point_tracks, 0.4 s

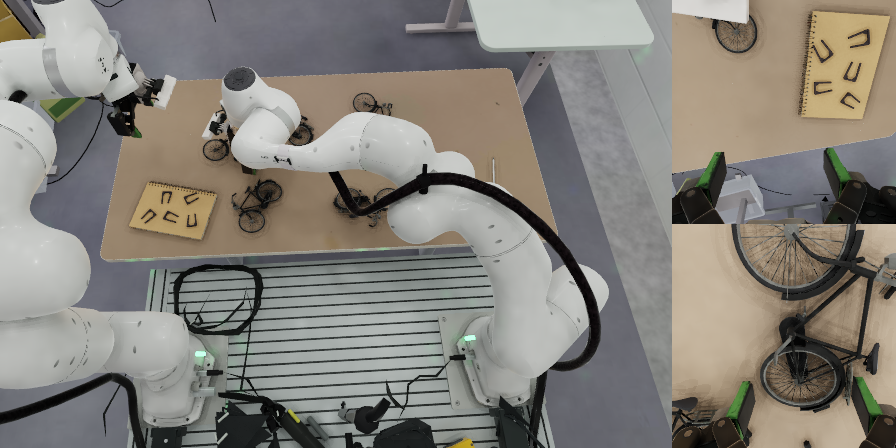R -230 -186 1199, -8 35 93, 15 -92 36, 81. L -457 -244 995, 0 39 92, -14 91 -38, 81. Camera 1028, 0 -41 -91
0: (250.9, 135.9, 1.087)
1: (251.6, 174.4, 1.181)
2: (259.4, 143.9, 1.217)
10: (119.8, 86.3, 0.884)
11: (137.0, 139.0, 0.975)
12: (150.6, 104.2, 1.014)

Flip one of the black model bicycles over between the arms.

0: (250.3, 136.1, 1.093)
1: (252.8, 168.0, 1.194)
2: (257.5, 149.6, 1.216)
10: (119.8, 86.0, 0.885)
11: (136.8, 138.8, 0.976)
12: (150.4, 104.1, 1.015)
